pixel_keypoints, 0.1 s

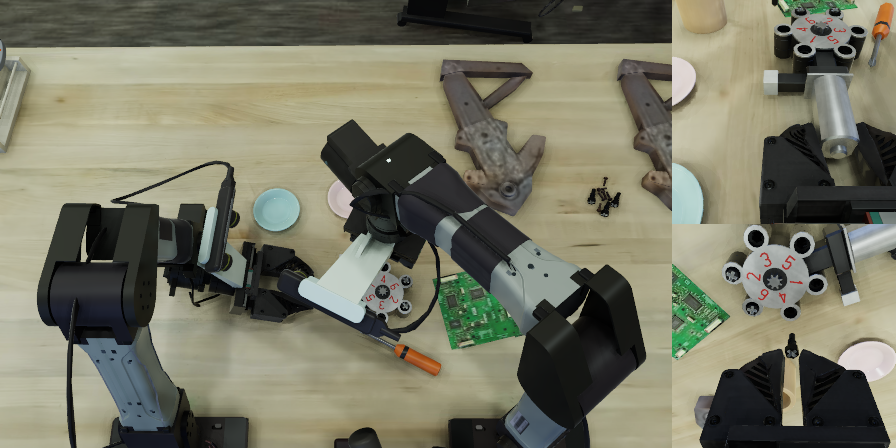R 77 37 844, 5 35 94, -89 -40 20, 12. L -46 105 907, 95 19 24, -9 92 -38, 29. Camera 893, -1 -38 -93

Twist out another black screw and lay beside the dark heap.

R580480460577529468566517466 L398579500471606506472589494
